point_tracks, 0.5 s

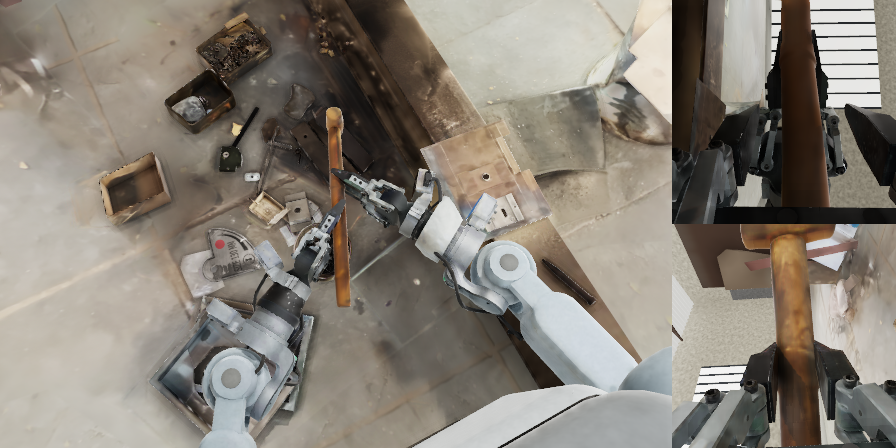R 2 -76 905, -85 -50 18, 0 33 94, 23. L 7 -18 883, 50 -82 28, 0 -33 -95, 56. Camera 1206, 0 -32 -95
0: (403.3, 213.9, 0.883)
1: (337.5, 170.5, 0.884)
2: (337.6, 181.6, 0.925)
10: (299.9, 277.7, 0.849)
11: (340.6, 203.3, 0.847)
12: (340.3, 220.4, 0.919)

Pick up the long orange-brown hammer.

0: (403.3, 214.0, 0.883)
1: (337.6, 173.5, 0.895)
2: (337.6, 178.7, 0.914)
10: (305.9, 278.4, 0.850)
11: (345.8, 210.3, 0.874)
12: (345.6, 214.8, 0.893)
